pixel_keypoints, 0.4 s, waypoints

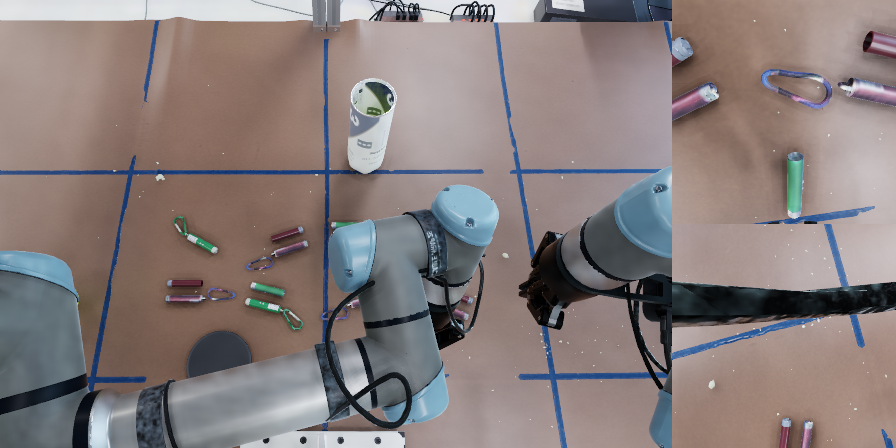R 281 97 632, 0 35 94, -26 90 -34, 7. L 122 205 717, -8 71 70, 98 17 -6, 22. Camera 795, 1 -35 -94

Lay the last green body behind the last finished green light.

R733569499693590498691609502 L592627500589694499561684500
